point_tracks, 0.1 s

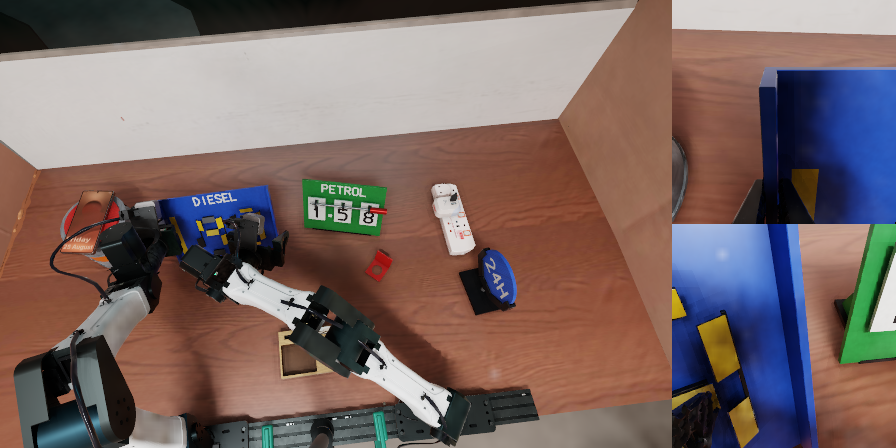R -164 23 865, 32 -56 76, 94 16 -29, 88. L -408 1 848, -12 -55 83, 99 -14 5, 5. Camera 878, -2 -45 -89
0: (242.2, 266.0, 0.774)
1: (248.7, 229.9, 0.881)
2: (288.4, 237.3, 0.850)
10: (147.6, 255.8, 0.749)
11: (169.1, 223.7, 0.849)
12: (158.4, 225.2, 0.848)

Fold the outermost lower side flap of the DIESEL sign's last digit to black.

0: (243.8, 270.2, 0.794)
1: (250.8, 235.8, 0.903)
2: (289.2, 241.8, 0.869)
10: (148.2, 255.7, 0.748)
11: (168.8, 223.8, 0.849)
12: (159.6, 225.1, 0.848)
